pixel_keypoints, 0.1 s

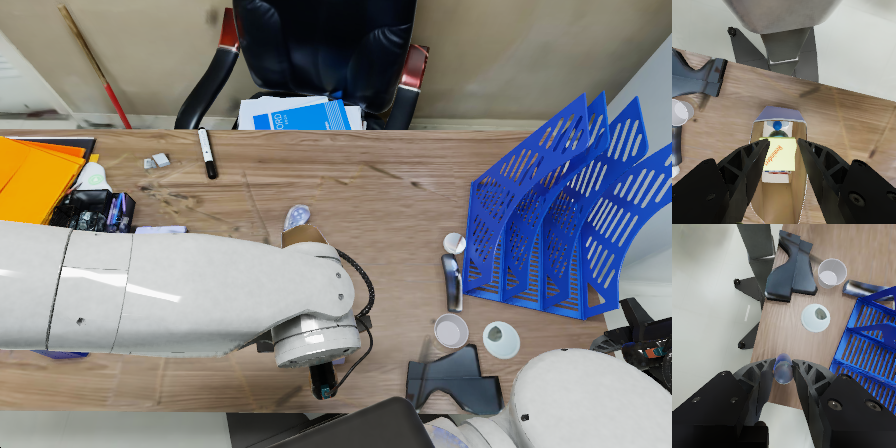R 416 216 619, -29 46 84, -18 -89 43, 22. L -30 180 600, -3 42 91, -98 18 -11, 33. Camera 770, 0 -43 -90

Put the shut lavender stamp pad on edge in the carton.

R842641448764693452756673438 L442617505429657500471632510
